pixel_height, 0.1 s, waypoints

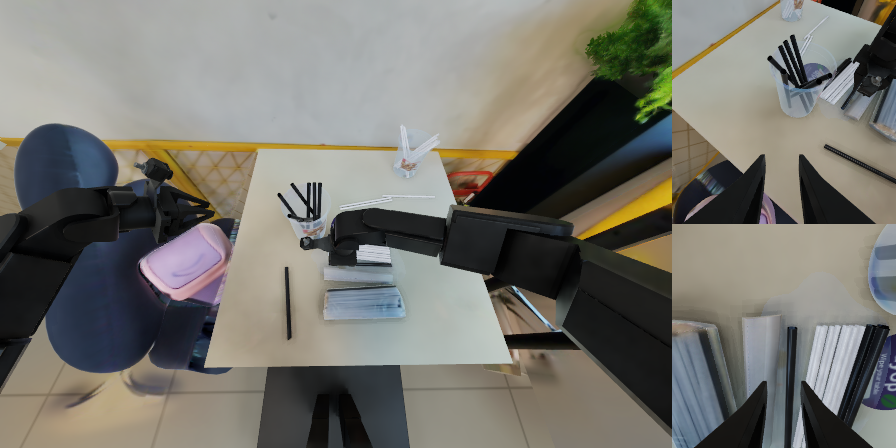R 23 576 220, -9 100 -1, -1 0 100, 25. L -266 384 252, 62 62 48, 61 1 -80, 25. Base. Camera 654, 2 87 50, 100 -3 0

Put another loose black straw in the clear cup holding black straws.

R337257073501500503501 L205209271501500501501 B500500501
